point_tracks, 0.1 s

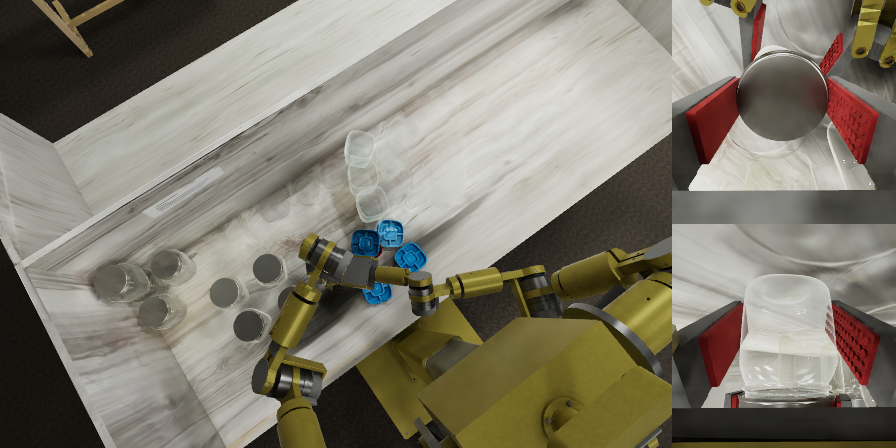R -52 138 1230, -78 -2 62, -19 96 -21, 54. L -58 125 1177, 0 22 98, 11 97 -22, 55. Camera 1257, 0 -22 -98
0: (350.2, 271.0, 1.156)
1: (321.9, 256.1, 1.238)
2: (317.3, 279.1, 1.222)
10: (314.6, 260.1, 1.060)
11: (318.0, 277.5, 1.169)
12: (315.5, 252.9, 1.186)

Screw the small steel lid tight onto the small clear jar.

0: (350.2, 271.0, 1.156)
1: (322.8, 251.7, 1.241)
2: (316.4, 283.7, 1.220)
10: (314.6, 260.1, 1.060)
11: (318.4, 282.1, 1.166)
12: (315.2, 248.4, 1.189)
